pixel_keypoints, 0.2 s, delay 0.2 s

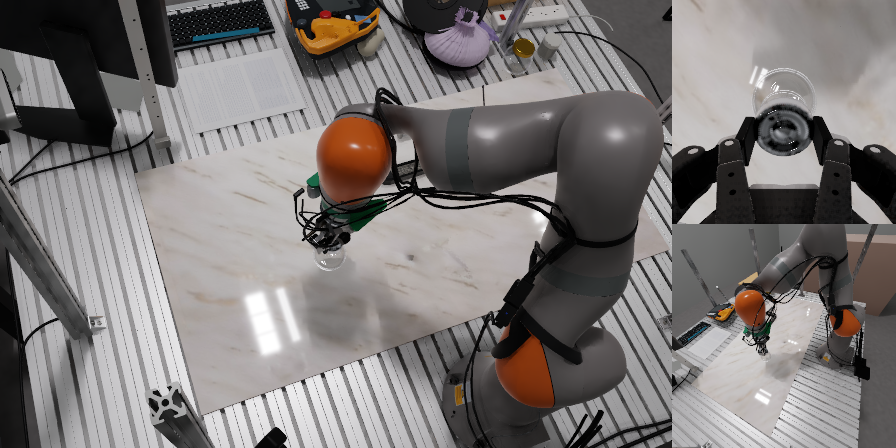R -8 38 1375, -11 43 90, -72 59 -37, 52. Camera 1348, 11 -43 -90

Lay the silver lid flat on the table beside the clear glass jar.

R492497490492526486482539496
